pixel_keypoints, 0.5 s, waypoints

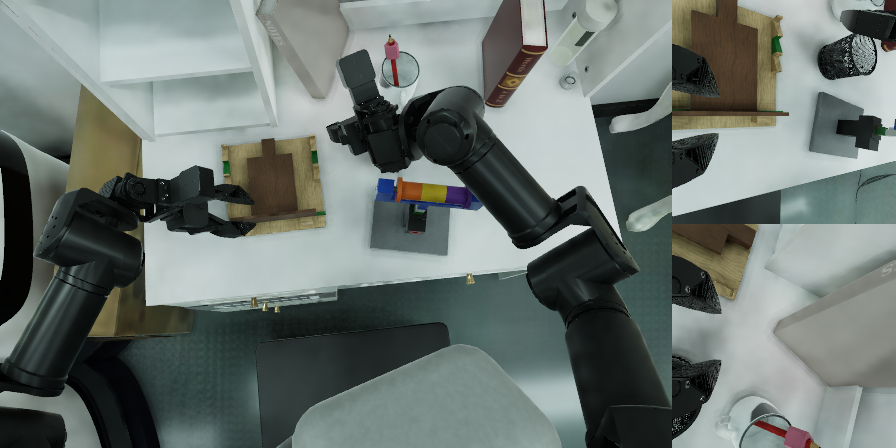R 27 -200 934, -19 -31 93, 92 -40 6, 47. L -163 -20 919, 64 8 76, 12 97 -20, 36. Camera 1003, 0 -20 -98

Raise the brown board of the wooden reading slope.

R523365499492363500527342499 L370476517423504516421467515
